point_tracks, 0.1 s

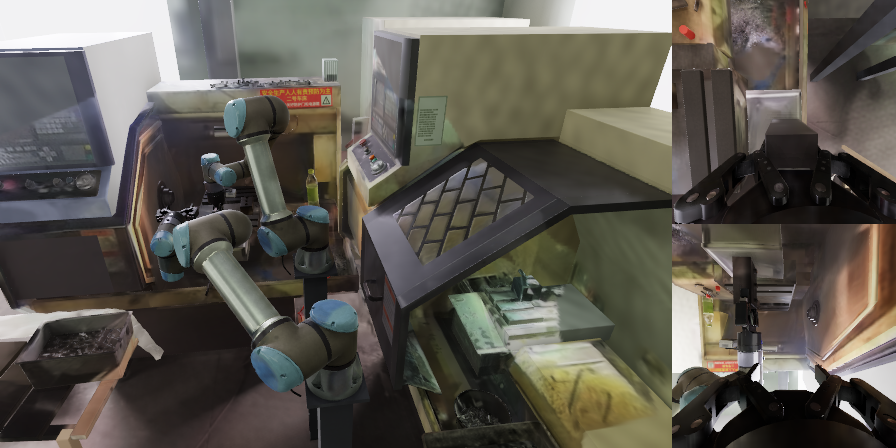R -618 -70 1649, -14 -46 88, -99 6 -12, 88. L -527 0 1884, 1 88 47, 11 46 -88, 65. Camera 1223, 0 -88 -47
0: (174.8, 220.2, 1.544)
1: (194.9, 205.7, 1.655)
2: (166.9, 207.3, 1.642)
10: (216.6, 199.9, 1.828)
11: (219.0, 228.4, 1.846)
12: (221.6, 219.7, 1.921)

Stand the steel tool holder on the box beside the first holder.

10: (216.1, 198.6, 1.826)
11: (219.2, 225.0, 1.863)
12: (220.5, 220.3, 1.903)
